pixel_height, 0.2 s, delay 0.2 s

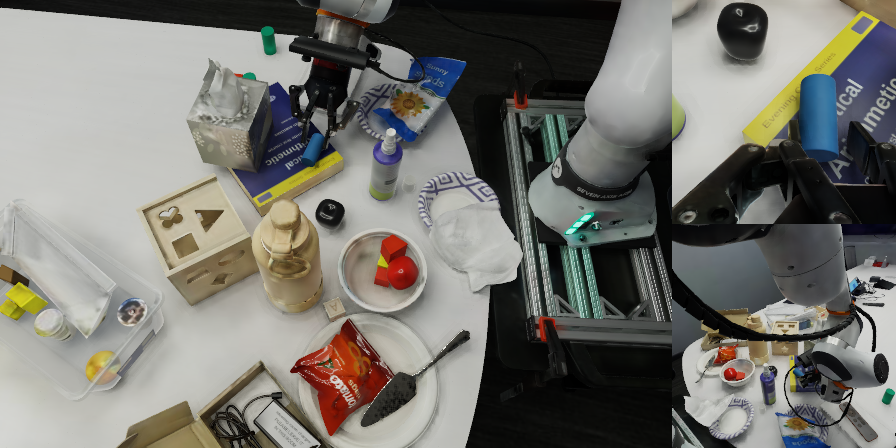R -41 786 585, -23 67 -70, -95 -1 31, 41. Camera 848, 0 89 46, 100 0 0

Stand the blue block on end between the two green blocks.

R315141062500500500459
